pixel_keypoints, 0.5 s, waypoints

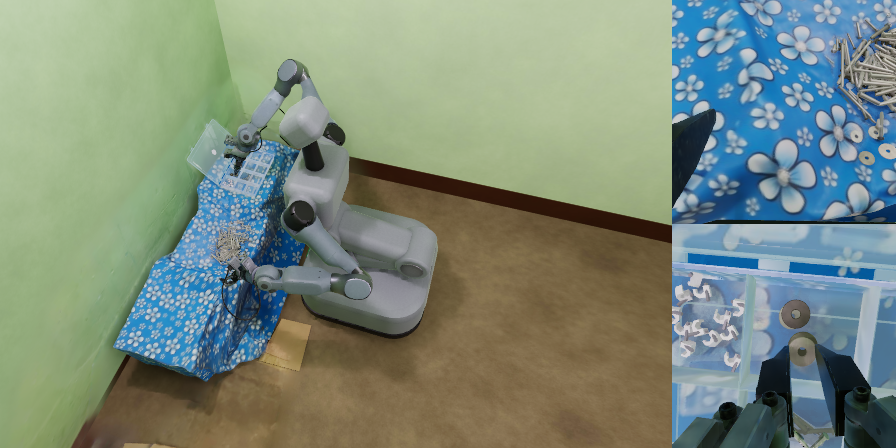R -512 -264 2346, -34 51 79, 11 -81 58, 17. L -469 199 1969, -70 -2 71, 54 -67 51, 101. Camera 1839, 0 -58 -81

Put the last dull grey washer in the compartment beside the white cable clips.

R405401501400426503402421499
